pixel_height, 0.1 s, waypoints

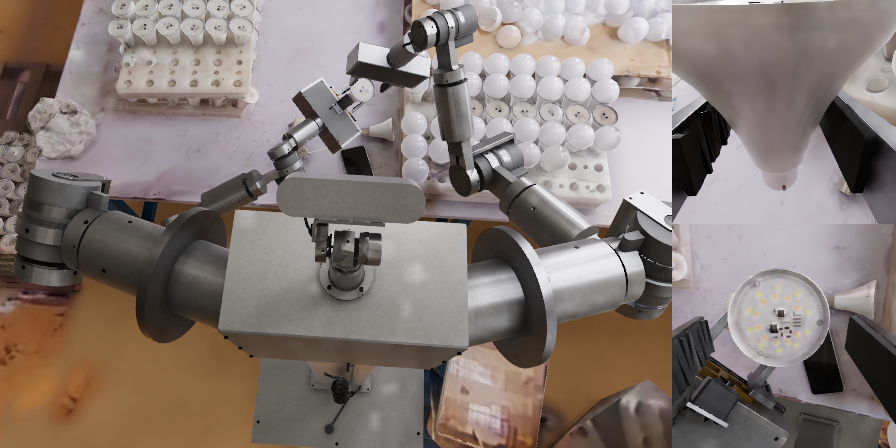R 75 1083 765, -29 92 28, 95 31 -2, 73. L 52 1153 784, 60 34 72, 60 40 -69, 43. Camera 1370, 0 94 35, 100 0 0

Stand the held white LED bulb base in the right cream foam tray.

R367085279500500500506 L357095216500500500457
